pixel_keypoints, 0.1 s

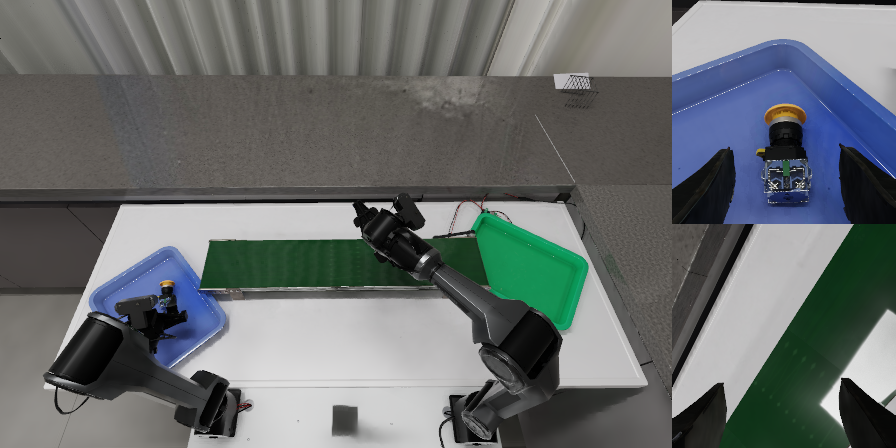R 87 21 815, 2 4 100, 55 84 -4, 62. L -442 194 885, -19 -45 87, 98 -14 14, 58. Camera 907, -1 -57 -82

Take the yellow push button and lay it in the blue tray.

R543513500527490500548538500 L305672459335614464304623465
